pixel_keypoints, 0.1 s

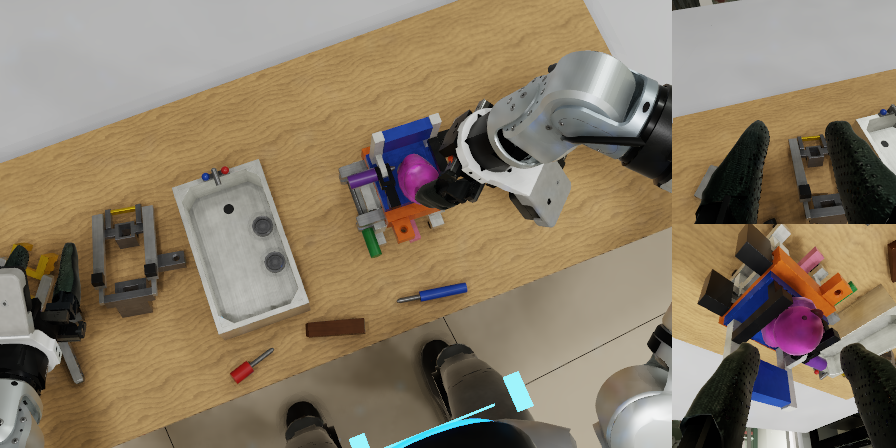R 98 -49 793, -34 17 92, -45 84 -32, 49. L -267 32 768, -5 -76 65, 100 -5 2, 33. Camera 951, 0 -26 -97

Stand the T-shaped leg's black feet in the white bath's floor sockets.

R670369497615377496587460498 L196664512245518529184531526
